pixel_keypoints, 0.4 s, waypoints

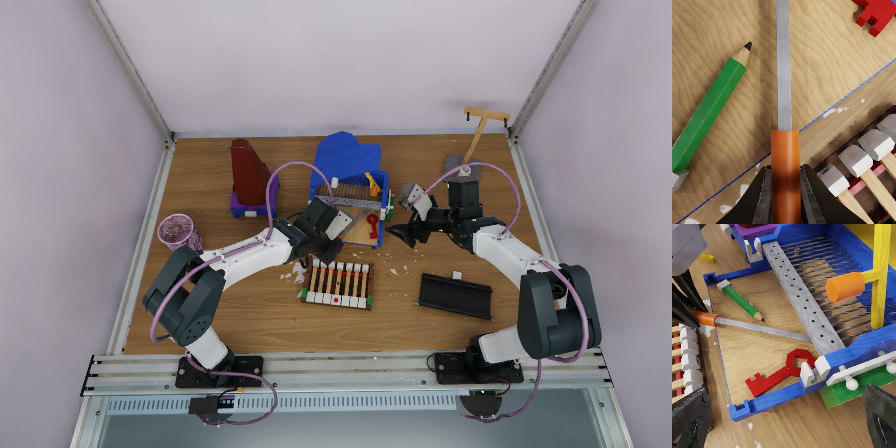R 152 -19 950, -77 -9 64, 46 -76 45, 80. L -8 51 992, 37 9 93, 73 59 -35, 14. Camera 968, -1 -50 -87

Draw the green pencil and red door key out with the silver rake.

R605495500 L472535491494541495488534490
